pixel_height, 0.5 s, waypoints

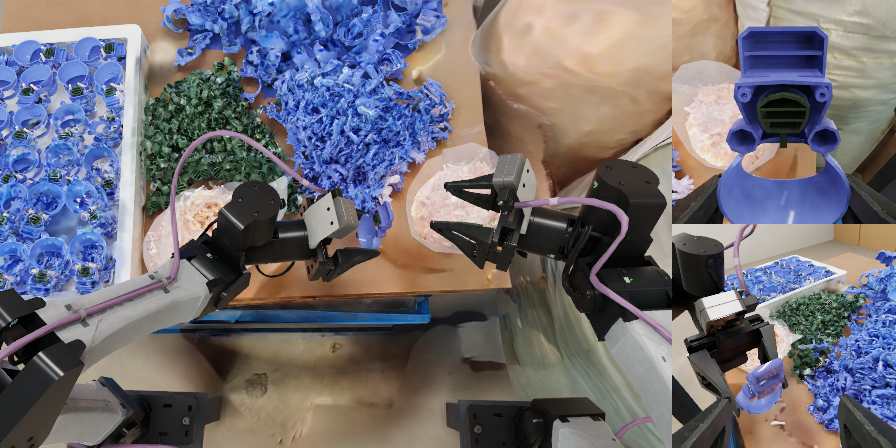R 141 549 203, -91 22 35, 39 15 91, 55. L 42 644 196, 94 30 16, 21 -13 -97, 56. Camera 807, 0 95 31, 100 0 0

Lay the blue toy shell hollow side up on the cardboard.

R498208259472538476500 L373244120474475544489
